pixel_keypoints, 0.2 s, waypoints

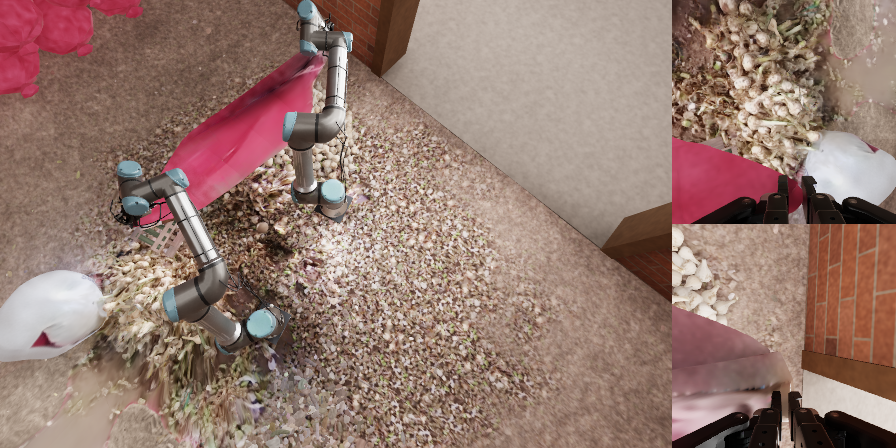R -34 -893 1673, 29 -9 95, 58 -77 -25, 9. L -835 1 1406, -37 62 69, -54 46 -71, 15. Camera 1927, 0 -25 -97

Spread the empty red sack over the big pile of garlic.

R486208507494227505495223508 L303466512302497515307493508
